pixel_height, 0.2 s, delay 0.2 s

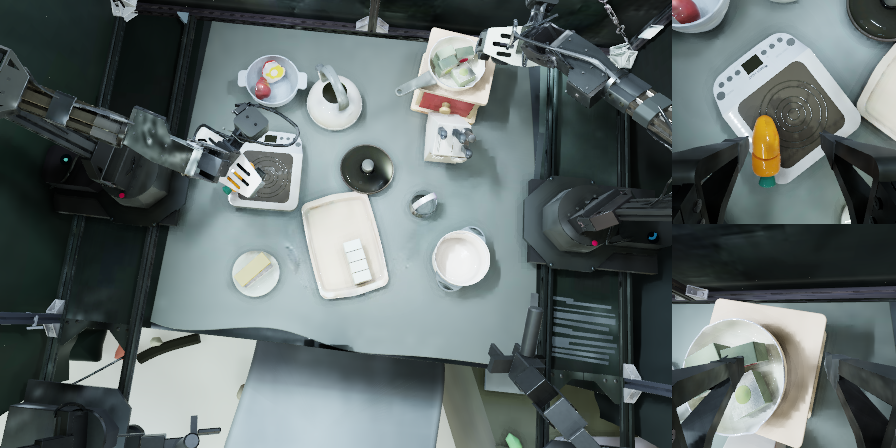R 325 881 535, -18 83 53, 97 23 -3, 62. L -169 931 304, 26 93 25, 73 -2 -68, 61. Camera 1056, 1 98 20, 100 -1 0

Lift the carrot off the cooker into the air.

R494050175500500500500 L235170103499498502501
